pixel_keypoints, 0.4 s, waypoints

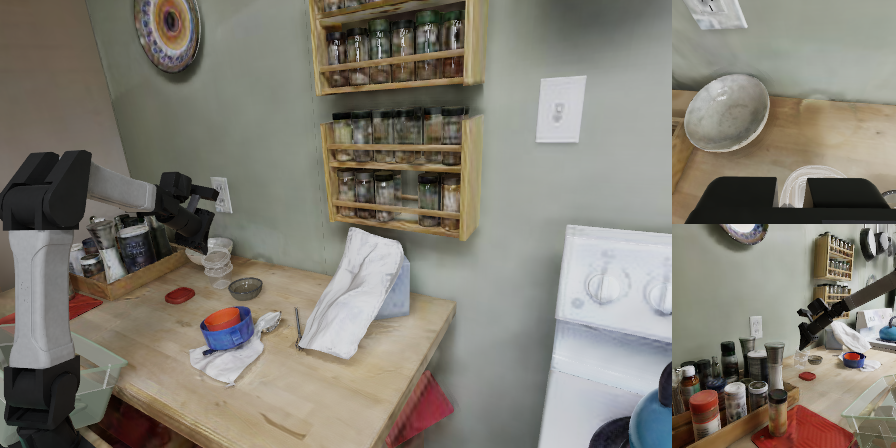R -351 75 1037, 21 33 92, 94 20 -29, 0. Camera 494, -8 -94 -33

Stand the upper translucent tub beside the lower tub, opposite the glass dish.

R342515496365533498371535498
